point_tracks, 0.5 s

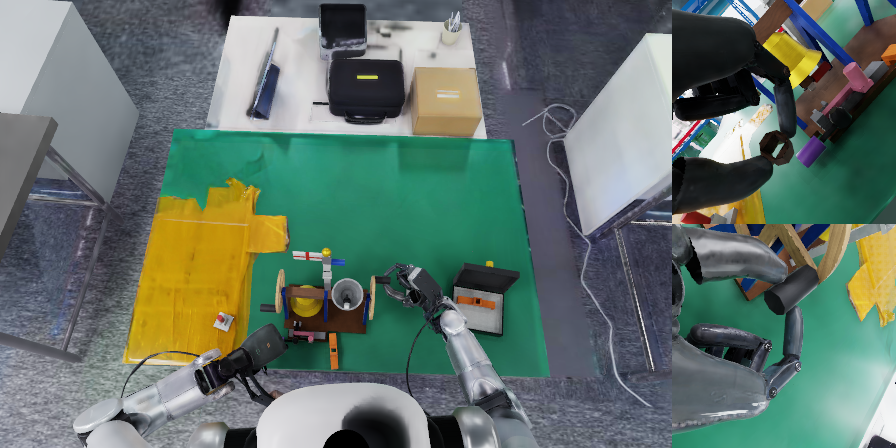R 134 150 1228, -98 4 21, 7 -87 49, 20, tips 66 134 62, 40 128 141, 26 99 68, 2 107 71, -20 113 68. L -173 340 1225, -5 14 99, -96 28 -9, 20, tips 48 -127 83, 7 -127 145, -8 -97 68, -29 -99 69, -49 -98 67. Camera 1326, 1 -41 -91
0: (431.7, 279.5, 1.203)
1: (385.9, 287.1, 1.218)
2: (386.1, 273.2, 1.238)
3: (0.066, 0.134, 0.062)
4: (0.040, 0.128, 0.141)
5: (0.026, 0.099, 0.068)
6: (0.002, 0.107, 0.071)
7: (-0.020, 0.113, 0.068)
10: (266.5, 357.8, 1.106)
11: (263.9, 353.5, 1.223)
12: (278.3, 349.0, 1.226)
13: (0.048, -0.127, 0.083)
14: (0.007, -0.127, 0.145)
15: (-0.008, -0.097, 0.068)
16: (-0.029, -0.099, 0.069)
17: (-0.049, -0.098, 0.067)

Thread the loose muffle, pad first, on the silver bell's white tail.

0: (431.7, 279.5, 1.203)
1: (385.9, 283.5, 1.223)
2: (386.1, 276.6, 1.233)
3: (0.067, 0.134, 0.062)
4: (0.040, 0.128, 0.140)
10: (287.9, 327.9, 1.011)
11: (293.4, 331.2, 1.126)
12: (301.4, 330.4, 1.125)
